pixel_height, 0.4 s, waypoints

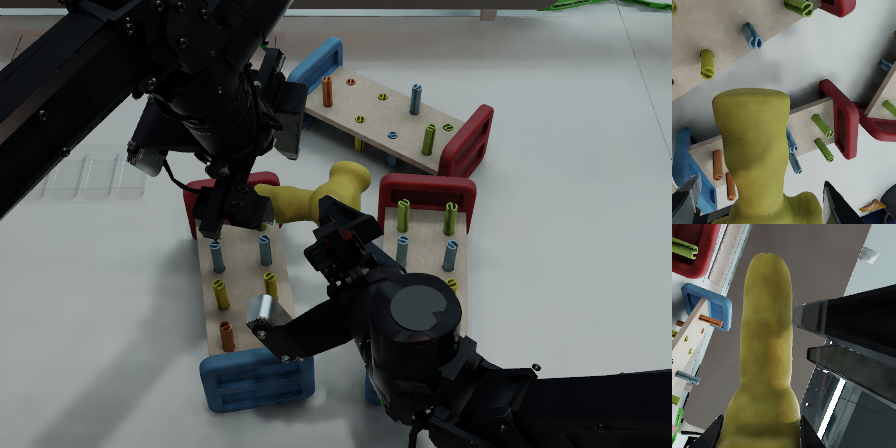R 1 548 445, -33 10 94, -37 -93 -3, 37. L -52 529 471, 26 94 23, 29 -30 91, 62. Camera 746, 0 78 63, 100 0 0

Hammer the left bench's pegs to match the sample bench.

R314198186458480524463 L210209231539549518496
